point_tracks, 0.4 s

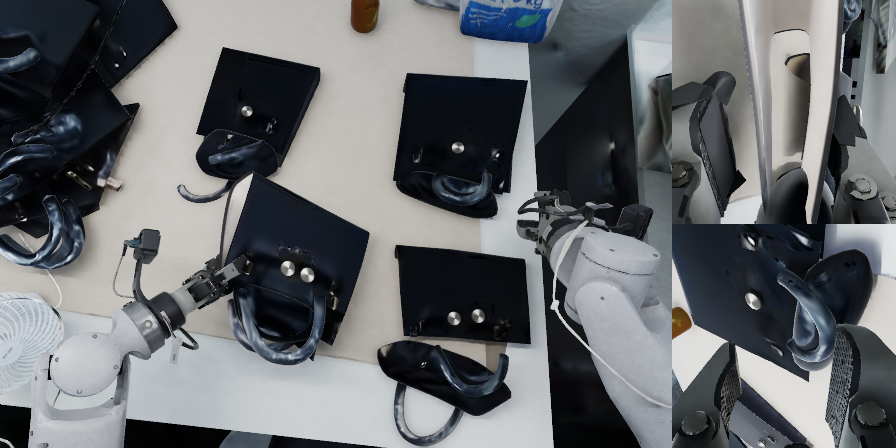R 326 -24 776, 6 -38 92, -8 92 38, 42. L -158 68 758, 67 -47 58, 49 -30 -82, 40. Camera 909, 0 -29 -96
0: (565.4, 239.1, 0.665)
1: (542.0, 190.7, 0.764)
2: (532.7, 226.5, 0.788)
10: (170.0, 310.3, 0.689)
11: (242.3, 262.6, 0.734)
12: (230.1, 271.3, 0.782)

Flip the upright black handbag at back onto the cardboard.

0: (565.4, 239.1, 0.665)
1: (542.1, 190.8, 0.764)
2: (532.8, 226.6, 0.788)
10: (176.8, 322.6, 0.725)
11: (238.8, 274.5, 0.783)
12: (237.3, 279.5, 0.799)
